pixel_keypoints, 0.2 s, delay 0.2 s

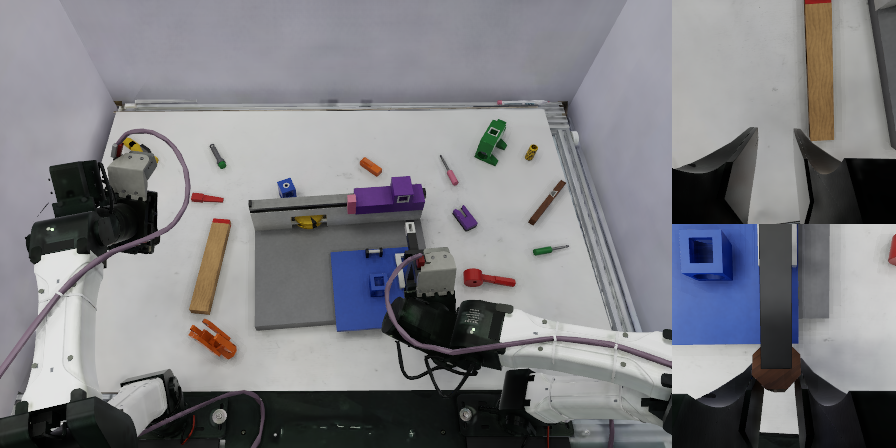R 152 166 893, -5 -23 97, 100 -6 4, 22. L -329 18 868, 9 -15 98, 99 15 -7, 28. Camera 954, 0 -52 -86

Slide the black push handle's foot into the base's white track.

R599674508577629508588628507 L275536500327519500298512500
